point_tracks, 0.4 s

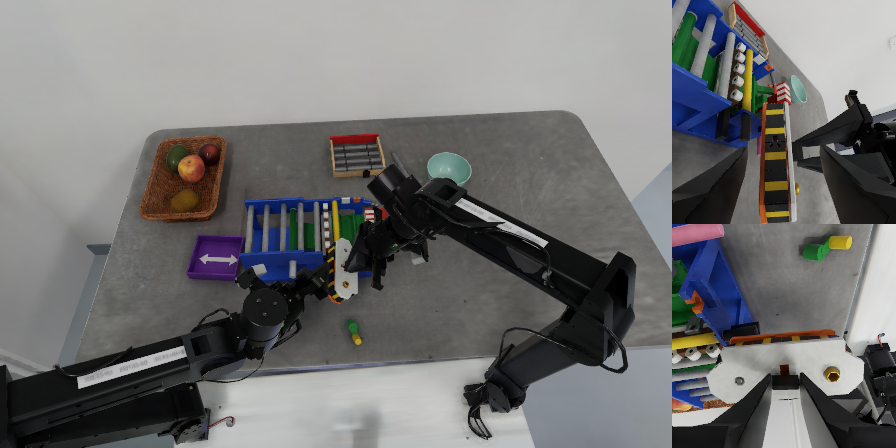R 30 76 756, -54 49 69, -9 78 -62, 21. L -37 93 728, 49 -48 73, 58 -44 -68, 55. Camera 865, -1 -57 -82
0: (391.2, 234.1, 0.674)
1: (352.4, 254.3, 0.769)
2: (351.0, 272.2, 0.743)
10: (278.2, 315.7, 0.641)
11: (327.7, 266.3, 0.703)
12: (305.8, 280.5, 0.754)

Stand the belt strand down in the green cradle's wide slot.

0: (392.1, 233.2, 0.670)
1: (352.2, 256.7, 0.760)
2: (351.5, 265.5, 0.748)
10: (278.2, 315.6, 0.641)
11: (327.7, 266.3, 0.703)
12: (305.8, 280.4, 0.754)
